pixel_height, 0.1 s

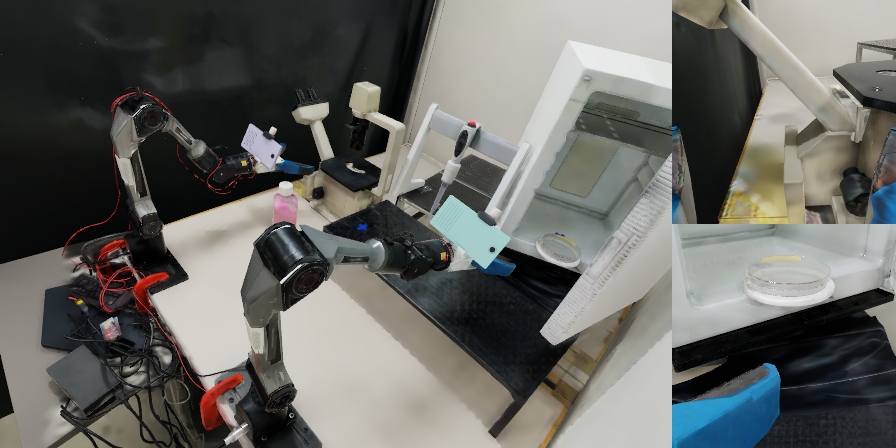R 423 536 669, 84 18 51, 52 2 -86, 118. L -51 613 1151, 72 10 69, 68 9 -73, 139. Camera 855, 7 60 79, 99 -12 0

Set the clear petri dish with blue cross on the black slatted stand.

R511248342499507503495
